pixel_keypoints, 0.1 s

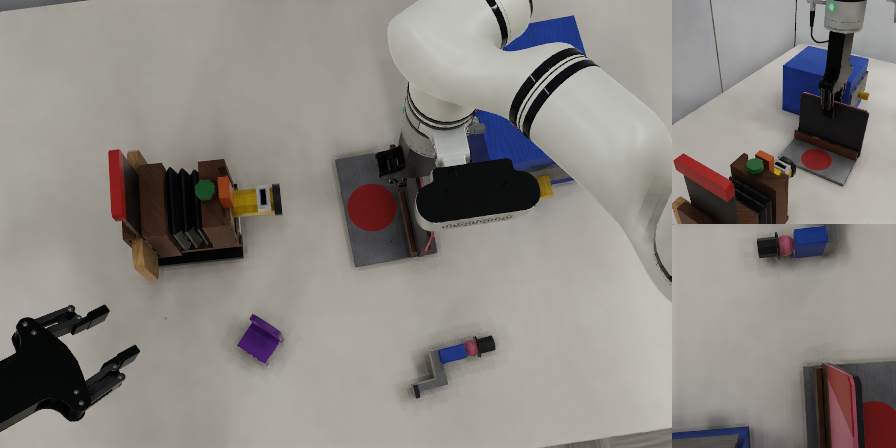R 84 -48 857, 0 26 97, -99 16 -5, 29. L -196 98 709, 63 -35 69, 63 75 -20, 38. Camera 921, 0 -26 -97

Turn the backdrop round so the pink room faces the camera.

R594369502590430501571434503 L143778500
